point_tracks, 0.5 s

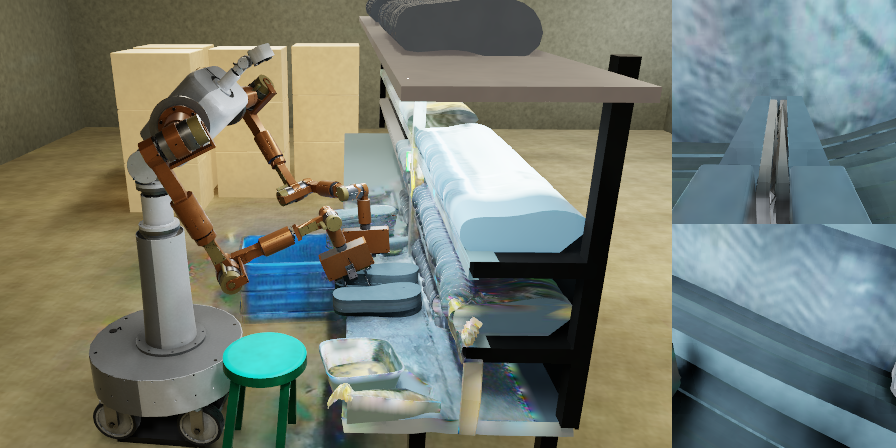R 72 200 1927, 36 82 45, -92 38 3, 65. L 111 160 2044, 7 97 25, 100 -6 -7, 0. Camera 892, 0 -94 -34
0: (345.2, 256.2, 1.874)
1: (370.2, 280.7, 1.926)
2: (346.1, 290.5, 1.929)
10: (366.0, 237.1, 2.014)
11: (371.0, 270.4, 2.043)
12: (365.2, 270.7, 2.045)

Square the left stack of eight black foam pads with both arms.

0: (344.6, 255.1, 1.878)
1: (370.6, 281.4, 1.917)
2: (345.9, 289.6, 1.932)
10: (365.4, 238.0, 2.002)
11: (370.6, 271.4, 2.032)
12: (364.8, 271.8, 2.033)
